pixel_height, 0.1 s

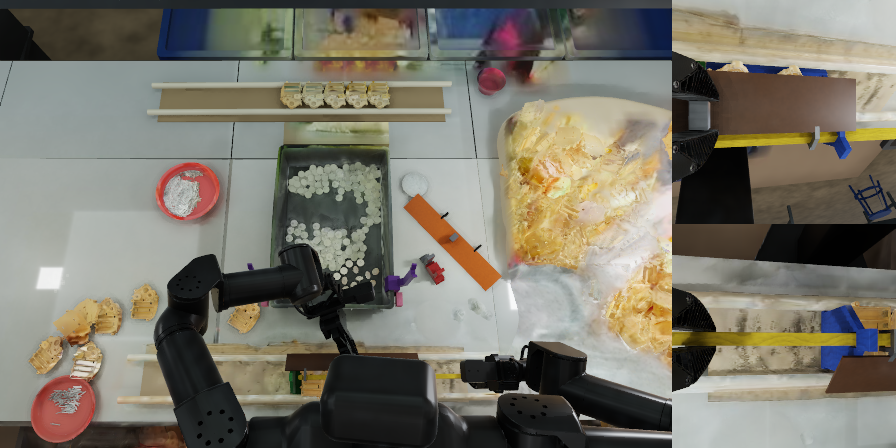R 360 1298 57, -25 97 -1, -1 1 100, 12. L 47 1290 101, 39 66 -64, 0 -70 -71, 26. Camera 1389, 0 94 35, 100 0 0

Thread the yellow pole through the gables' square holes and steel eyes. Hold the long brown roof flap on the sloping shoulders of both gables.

R471376091500500500488 L353358099500500500474
